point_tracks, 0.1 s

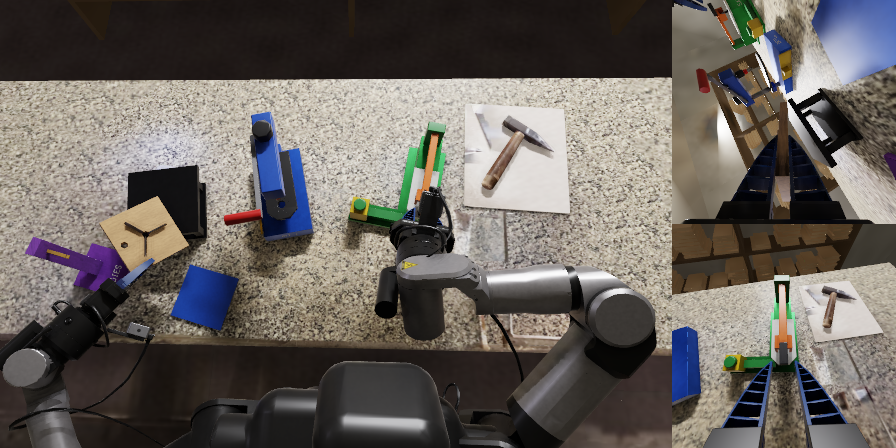R 181 -18 937, 18 -48 86, 98 19 -9, 32. L -408 85 960, 56 -67 49, -44 27 86, 14. Camera 1083, -4 -28 -96
0: (421.2, 245.3, 0.834)
1: (409.9, 213.2, 0.939)
2: (434.2, 217.9, 0.934)
10: (101.5, 305.5, 0.901)
11: (146.5, 265.0, 0.974)
12: (147.6, 261.9, 0.945)

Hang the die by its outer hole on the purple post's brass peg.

0: (421.4, 245.4, 0.834)
1: (409.9, 213.1, 0.939)
2: (434.5, 217.9, 0.935)
10: (86.5, 307.8, 0.873)
11: (136.6, 270.1, 0.952)
12: (138.8, 268.7, 0.936)
